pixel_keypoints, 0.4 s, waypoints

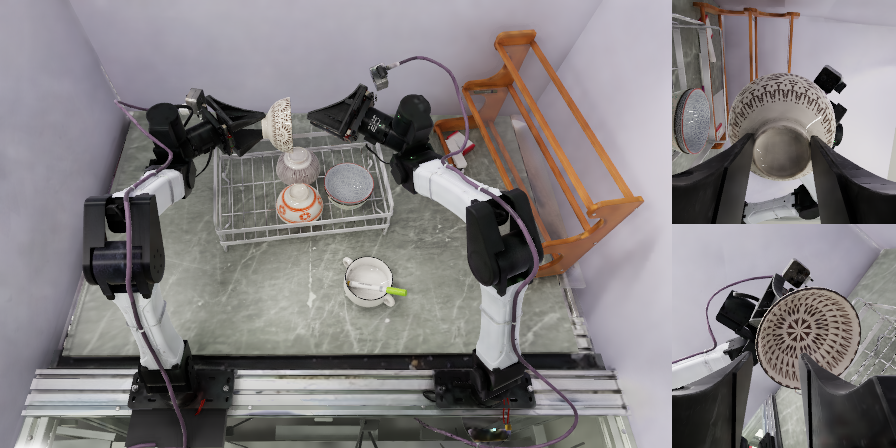R -38 -215 895, -89 -46 8, 11 -4 99, 40. L -161 -209 936, 78 -51 35, 3 -53 -84, 48. Camera 967, 4 -52 -85

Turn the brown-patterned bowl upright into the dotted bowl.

R534377495480333496483341490 L373389496423343517424355477
